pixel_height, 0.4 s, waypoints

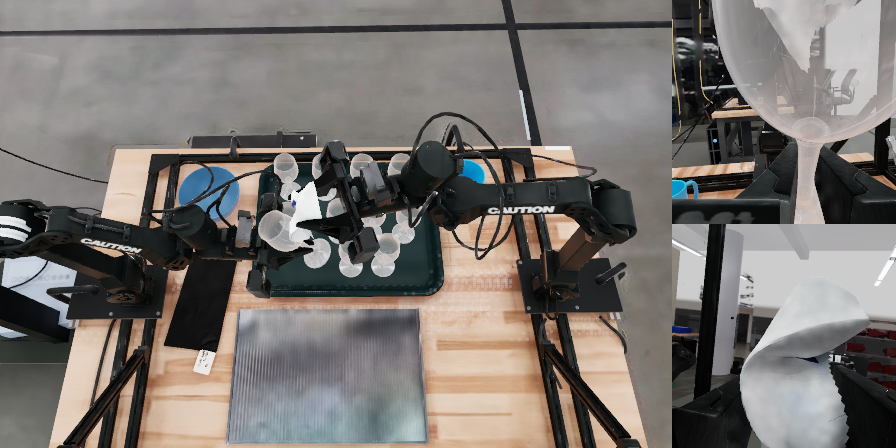R -60 581 291, -91 -26 -31, -29 -11 95, 38. L -60 736 298, 99 -14 -10, -9 5 -99, 8. Camera 1047, -1 91 42, 100 1 0

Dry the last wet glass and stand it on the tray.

R300210465500500500497 L307247312519534500492
